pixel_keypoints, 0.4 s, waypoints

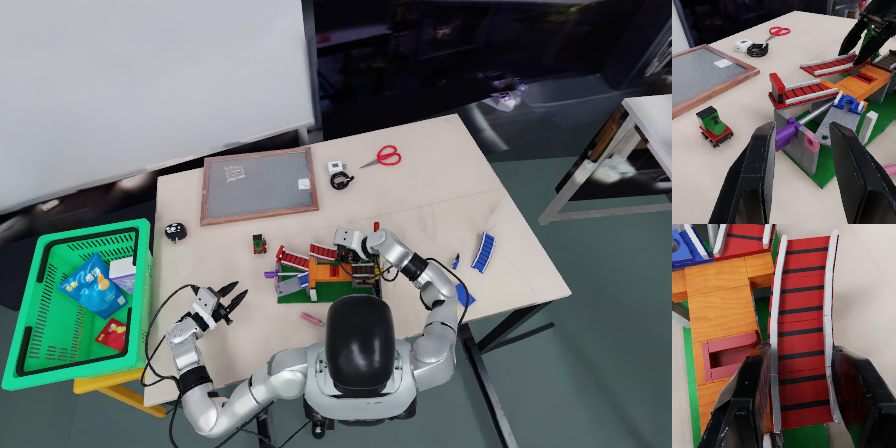R 10 84 1103, -66 23 72, 21 -86 47, 35. L -240 161 981, 65 -56 51, 76 55 -35, 29. Camera 1095, -2 -51 -86

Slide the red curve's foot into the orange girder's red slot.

R534533500503552506504543491 L365646500
